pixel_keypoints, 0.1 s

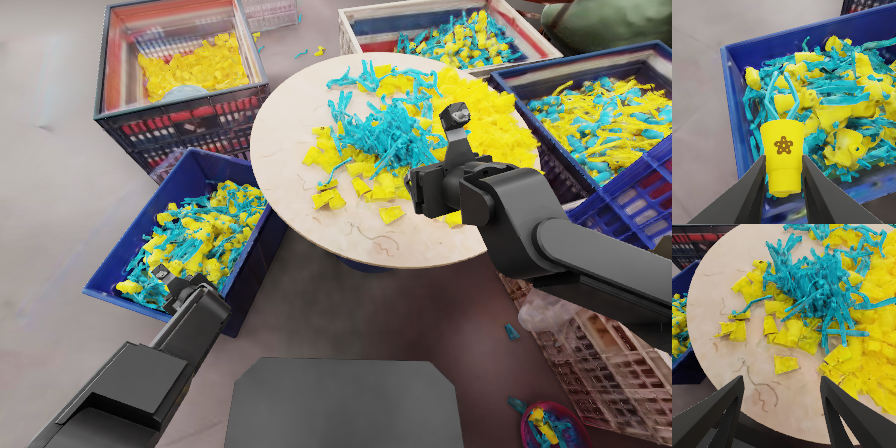R 145 -75 482, -23 -28 93, 95 -27 16, 59. L -385 161 737, -68 -6 73, 56 -68 46, 27. Base. Camera 596, 0 -49 -87

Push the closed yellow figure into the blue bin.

R638451500566441499612422501 L361610546348593530343604548
